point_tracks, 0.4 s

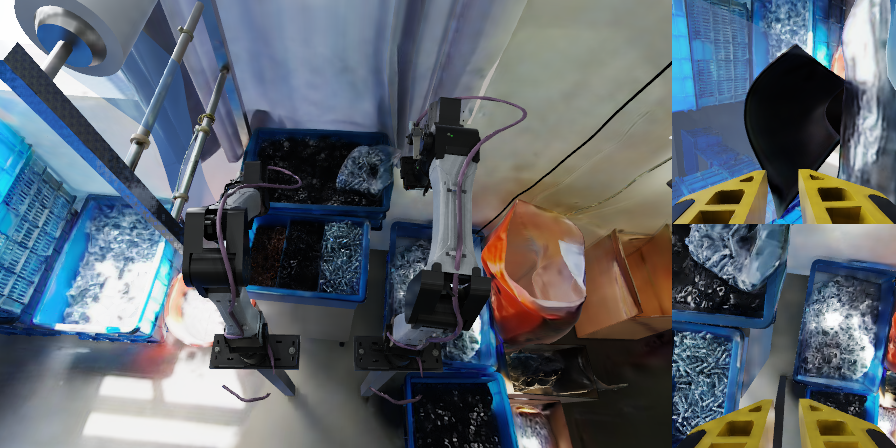R 178 -95 821, -5 12 99, 100 -5 5, 13. L -309 -20 993, -69 14 71, 70 35 62, 16. Camera 926, 1 -50 -87
0: (432.5, 166.6, 0.702)
1: (408.8, 181.7, 0.820)
2: (423.2, 181.0, 0.822)
10: (244.5, 209.2, 0.909)
11: (227.3, 219.0, 1.004)
12: (215.4, 214.2, 0.982)

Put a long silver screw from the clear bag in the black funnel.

0: (398.2, 149.6, 0.820)
1: (381.4, 171.8, 0.934)
2: (393.1, 169.3, 0.938)
10: (243.6, 214.4, 0.776)
11: (238.4, 224.2, 0.889)
12: (223.1, 219.7, 0.873)
